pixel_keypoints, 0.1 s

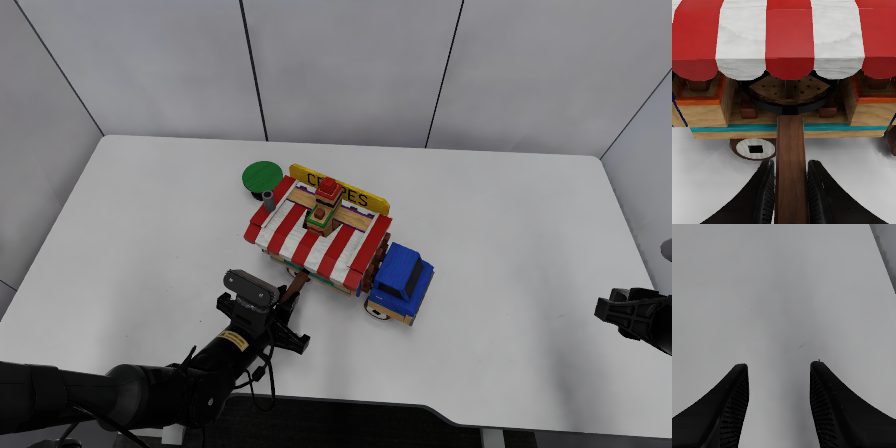R 351 90 470, 16 -11 98, 97 19 -13, 32. L -76 114 630, 40 -35 84, 89 38 -26, 17. Camera 695, 0 -56 -83

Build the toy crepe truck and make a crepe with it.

R864669505767602504817616505 L406676500457612503446604496
